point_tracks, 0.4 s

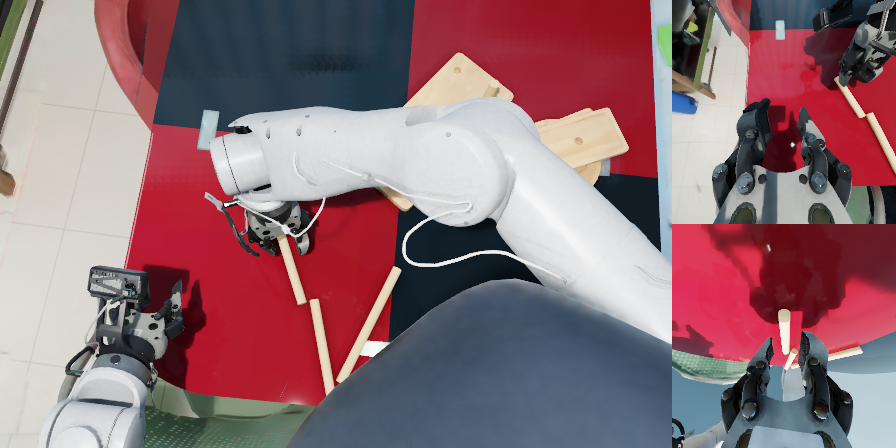R -84 35 984, 8 49 87, 95 -30 8, 36. L -255 93 874, 10 -63 77, 99 11 -3, 35. Camera 997, 0 -27 -96
0: (272.6, 208.1, 0.880)
1: (269.2, 250.5, 0.982)
2: (301.5, 240.3, 0.987)
10: (133.6, 352.5, 0.782)
11: (181.3, 289.5, 0.873)
12: (144.3, 285.1, 0.875)

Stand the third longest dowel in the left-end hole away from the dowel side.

0: (271.7, 209.1, 0.884)
1: (268.0, 251.0, 0.986)
2: (300.4, 240.7, 0.991)
10: (133.7, 352.5, 0.782)
11: (181.6, 289.5, 0.874)
12: (144.2, 285.1, 0.875)
